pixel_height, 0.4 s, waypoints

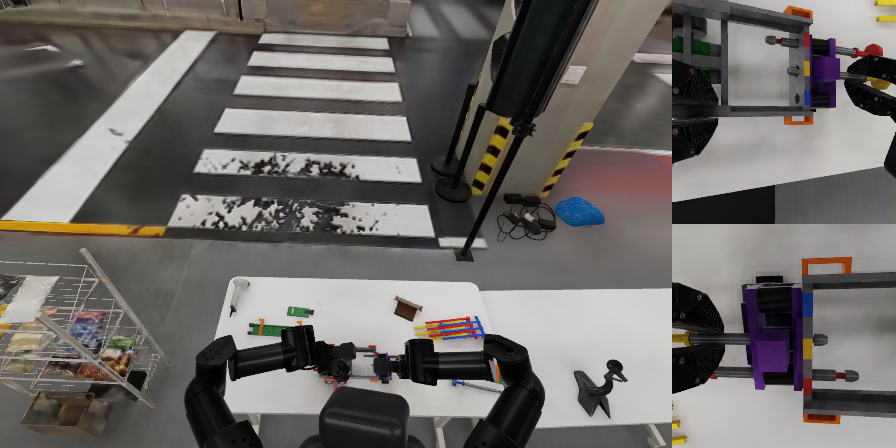R 293 1339 520, 0 93 38, 2 -38 93, 11. L 78 1311 476, 51 86 -1, -2 0 -100, 12. Camera 1398, 2 72 69, 100 -3 0

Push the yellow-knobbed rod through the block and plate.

R396366059500499499489 L345374086500501500488
